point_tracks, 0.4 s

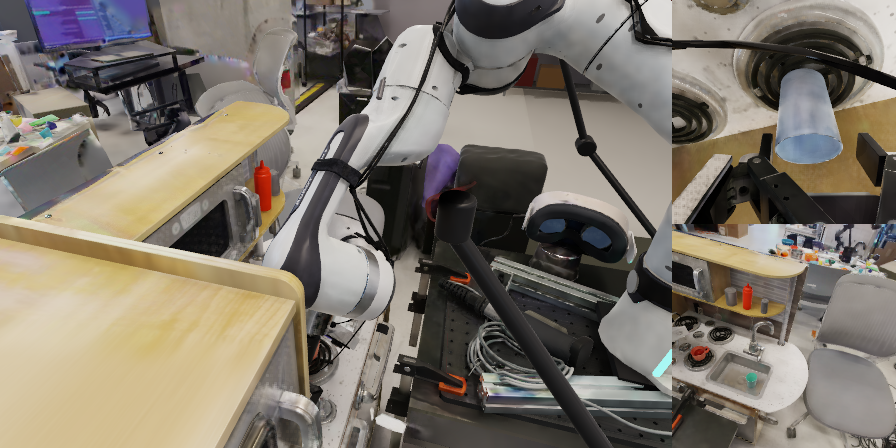R -115 309 647, -35 93 4, 79 32 -53, 66. Camera 747, 0 -86 -52
0: (289.0, 352.4, 0.643)
1: (243.2, 408.9, 0.670)
2: (281.7, 440.7, 0.625)

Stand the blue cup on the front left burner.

0: (297.6, 321.9, 0.628)
1: (249.9, 380.6, 0.656)
2: (291.1, 412.0, 0.609)
